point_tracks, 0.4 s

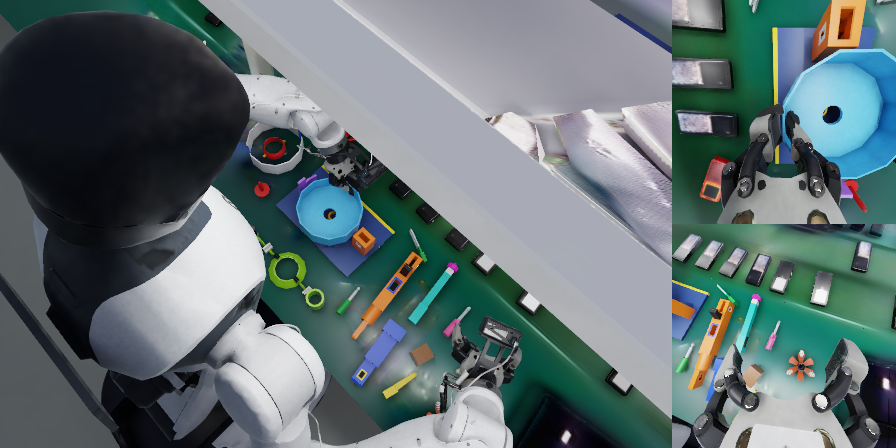R 311 238 943, 34 -47 82, 90 40 -15, 120. L 42 -88 1154, 34 64 69, -72 65 -25, 3. Camera 1131, 0 -35 -94
0: (480.8, 381.4, 0.845)
1: (453.8, 323.4, 0.953)
2: (517.8, 353.1, 0.932)
10: (336.4, 154.2, 1.071)
11: (349.2, 192.3, 1.151)
12: (355.6, 186.6, 1.156)

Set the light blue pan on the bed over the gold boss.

10: (339.7, 153.6, 1.079)
11: (352.6, 191.1, 1.159)
12: (358.1, 186.1, 1.164)
